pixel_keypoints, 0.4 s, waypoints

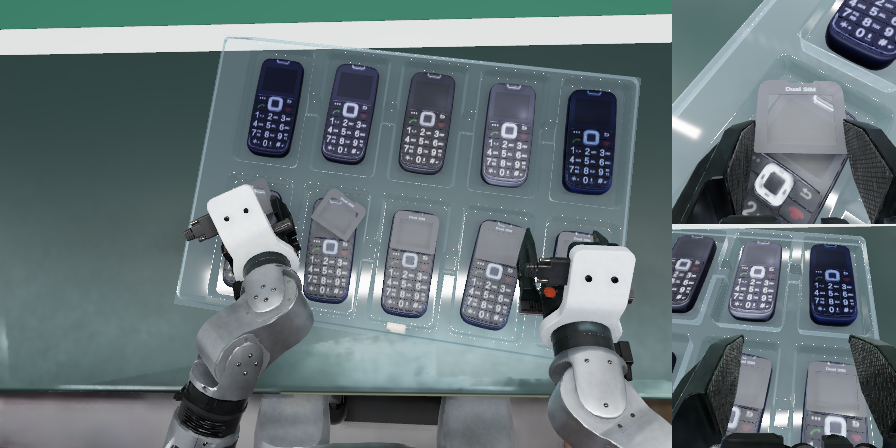R 221 15 594, 10 -76 64, 99 4 -10, 59. L -96 -19 699, -24 -57 78, 91 -41 -2, 48. Camera 703, -9 -15 -99

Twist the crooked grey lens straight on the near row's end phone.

R743684500680518501768525500 L431575490441458491391492492
